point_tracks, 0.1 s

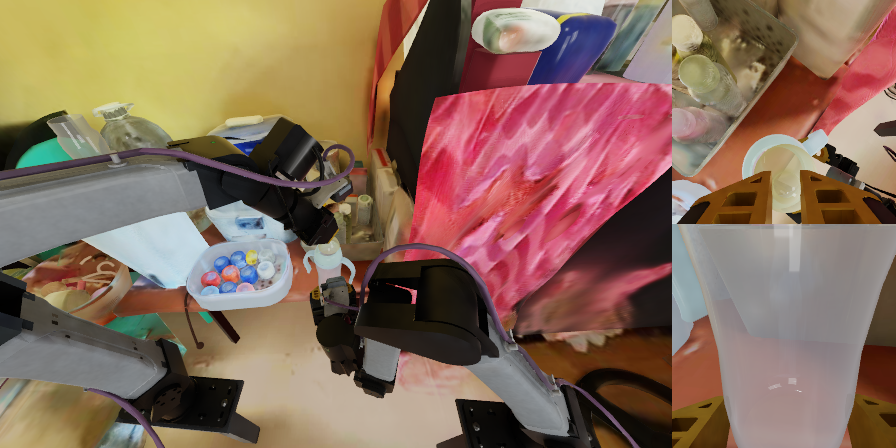R -13 163 606, -17 -58 79, 98 -15 10, 54. L -17 12 478, 49 33 81, 64 49 -59, 10. Camera 558, -3 -73 -68
0: (339.6, 333.3, 0.511)
1: (316.6, 291.0, 0.602)
2: (345.3, 285.9, 0.610)
10: (288.3, 206.6, 0.381)
11: (332.0, 233.7, 0.469)
12: (322.9, 226.1, 0.487)

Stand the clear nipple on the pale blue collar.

0: (339.6, 333.3, 0.511)
1: (318.2, 290.7, 0.603)
2: (343.7, 286.1, 0.609)
10: (287.6, 207.4, 0.382)
11: (329.8, 232.7, 0.474)
12: (322.0, 226.3, 0.488)
